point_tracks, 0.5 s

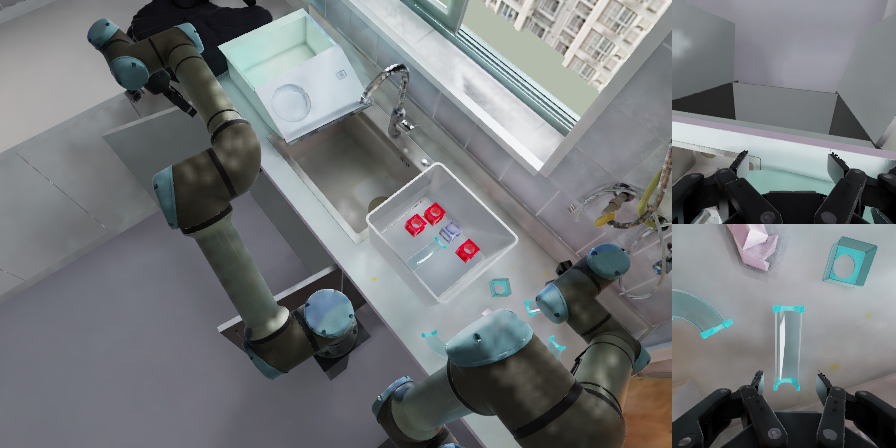R 624 192 1163, 20 37 91, -23 -88 41, 64. L -450 -354 1304, 37 34 86, -63 -59 50, 88. Camera 1928, 0 -42 -91
0: (580.6, 284.3, 1.054)
1: (573.7, 309.9, 1.146)
2: (559.7, 280.5, 1.180)
10: (159.2, 82.5, 1.200)
11: (179.9, 99.3, 1.331)
12: (196.1, 115.5, 1.277)

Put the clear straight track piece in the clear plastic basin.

0: (575.9, 287.8, 1.085)
1: (569.4, 312.3, 1.177)
2: (556.0, 283.9, 1.211)
10: (159.2, 82.5, 1.200)
11: (179.9, 99.3, 1.330)
12: (196.1, 115.5, 1.276)
